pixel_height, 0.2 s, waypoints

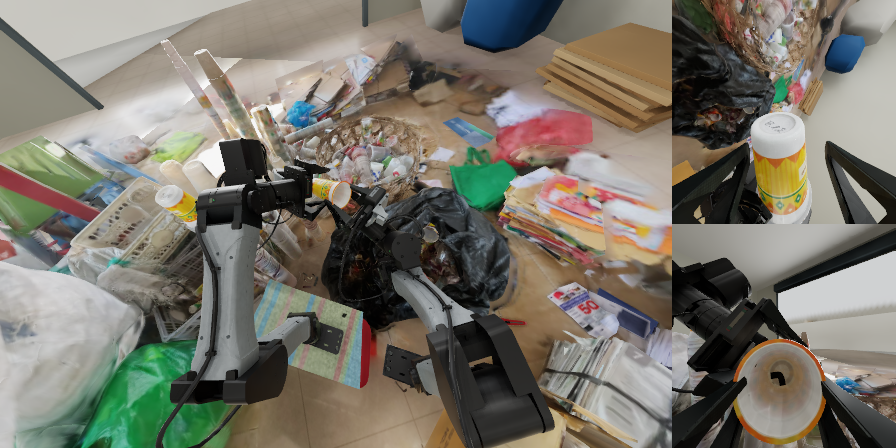R -48 359 279, -70 -45 56, 62 1 78, 61. L -83 360 308, 62 55 55, 21 -80 57, 81. Camera 966, -12 87 49, 99 14 0

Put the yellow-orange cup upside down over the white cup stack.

R338195607500500499494 L324189599498499501499
